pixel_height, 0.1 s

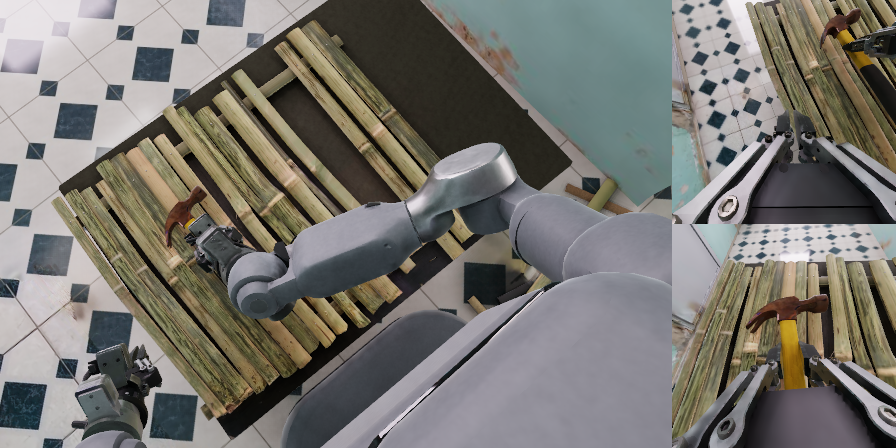R -259 1089 252, -49 76 43, 66 0 75, 25. L -341 1023 34, -18 82 54, 95 0 32, 9. Camera 1157, 0 97 24, 100 0 0

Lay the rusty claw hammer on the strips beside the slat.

R201240059500499500475 L140349134500500500501
